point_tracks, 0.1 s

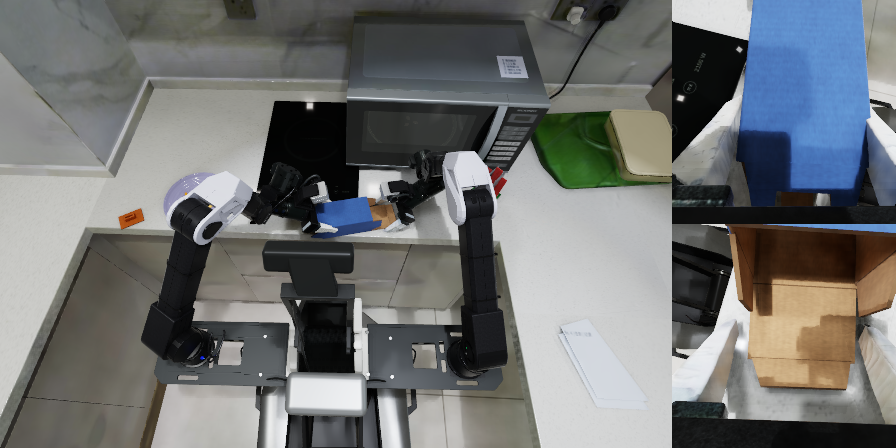R 136 -27 1019, -68 45 57, -17 -86 48, 92. L -20 -21 974, 80 17 58, 17 86 -49, 81. Camera 888, -2 -49 -87
0: (417.4, 193.6, 0.951)
1: (388.0, 231.6, 0.993)
2: (378.9, 198.5, 1.046)
10: (290.6, 207.5, 0.904)
11: (331.8, 232.2, 0.949)
12: (325.8, 201.0, 0.998)

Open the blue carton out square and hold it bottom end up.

0: (417.3, 193.6, 0.951)
1: (388.1, 232.0, 0.992)
2: (378.8, 198.2, 1.047)
10: (290.6, 208.1, 0.906)
11: (331.2, 230.9, 0.954)
12: (325.8, 203.6, 0.998)
